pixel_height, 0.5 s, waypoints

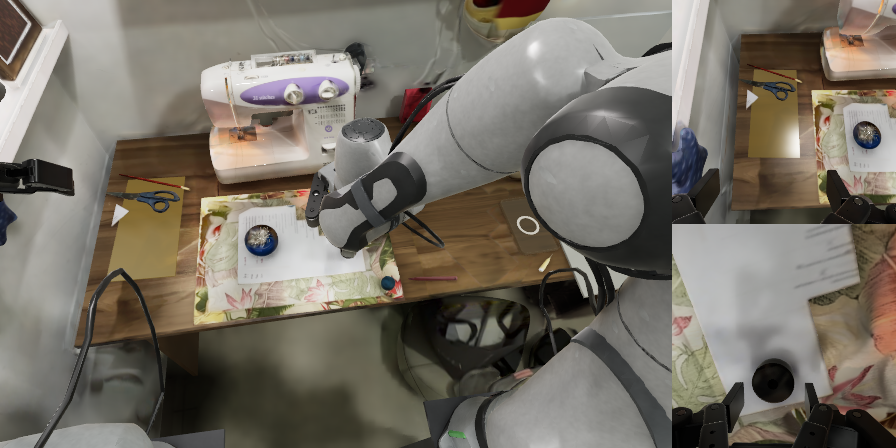R 58 775 452, 1 100 -1, 16 1 99, 55. L -392 425 323, -4 88 48, 99 -1 11, 88. Camera 817, 3 84 55, 100 -3 0

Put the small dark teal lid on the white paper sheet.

R391274057501501500499 L037191392500500500501
